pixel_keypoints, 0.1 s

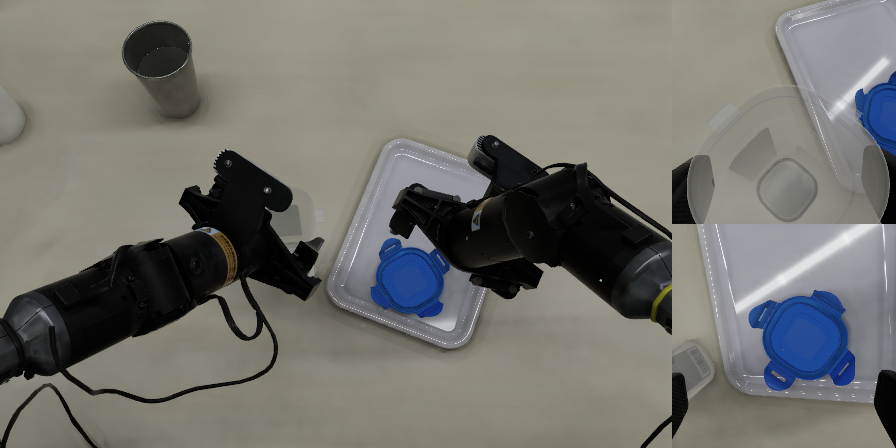R 115 26 681, -25 16 96, 84 53 13, 99. L -58 1 674, 39 -22 89, 79 58 -21, 79. Camera 782, 0 -35 -94

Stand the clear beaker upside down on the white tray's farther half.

R657511500557492499649579501 L385544500479537501415466498
